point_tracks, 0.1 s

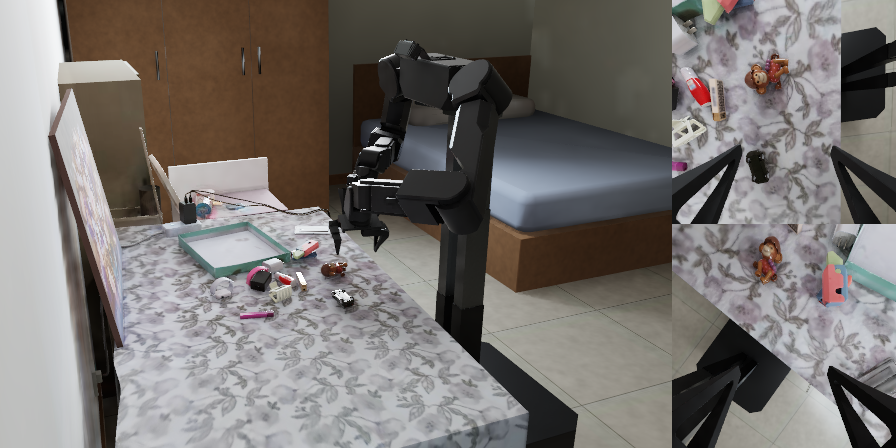R 70 -29 2092, -23 97 -3, -85 -18 49, 99. L 54 65 1836, -7 82 56, 97 -7 23, 99. Base. Camera 803, 0 -94 -34
0: (368.6, 175.2, 2.095)
1: (377.2, 218.0, 2.062)
2: (342.3, 210.8, 2.121)
10: (360.9, 210.6, 1.768)
11: (378.4, 247.2, 1.849)
12: (334.4, 250.6, 1.822)
base: (0.000, 0.000, 0.000)

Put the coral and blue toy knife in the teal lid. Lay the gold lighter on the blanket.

0: (368.5, 175.2, 2.095)
1: (377.1, 218.0, 2.062)
2: (342.2, 210.9, 2.121)
10: (360.9, 210.6, 1.768)
11: (378.3, 247.2, 1.849)
12: (334.4, 250.6, 1.822)
base: (0.010, 0.000, 0.001)
